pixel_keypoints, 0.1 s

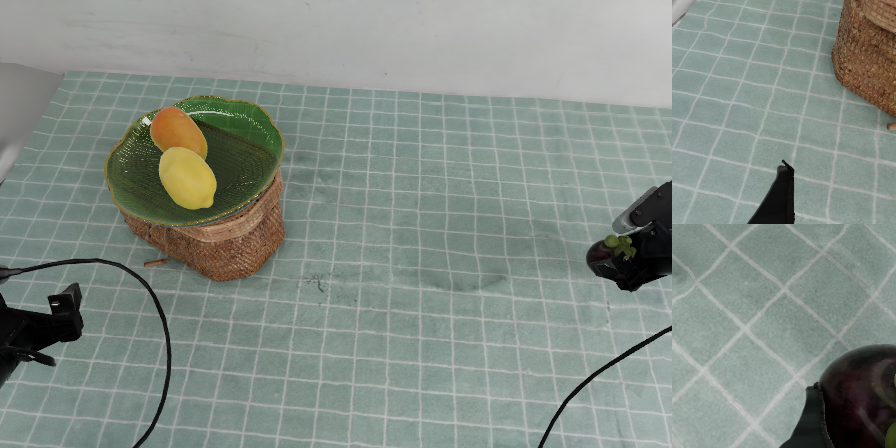R 412 48 778, -31 11 95, 78 -54 32, 60. L -346 86 604, -12 -34 93, 99 -12 8, 80. Camera 739, 0 -57 -82

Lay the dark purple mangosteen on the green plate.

R847509438760530454776506439 L151702500249603500156620499
